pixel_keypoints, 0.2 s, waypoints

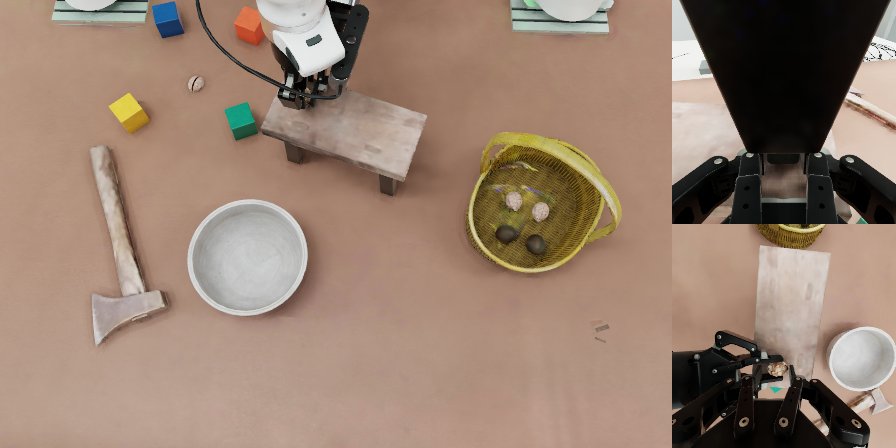R -54 -221 917, 1 29 96, -27 92 -28, 49. L -55 -216 938, -27 96 -1, -96 -27 9, 32. Camera 1033, -1 -31 -95

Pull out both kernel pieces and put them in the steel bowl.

R461237507472279505461328506 L488210502463309503474313506
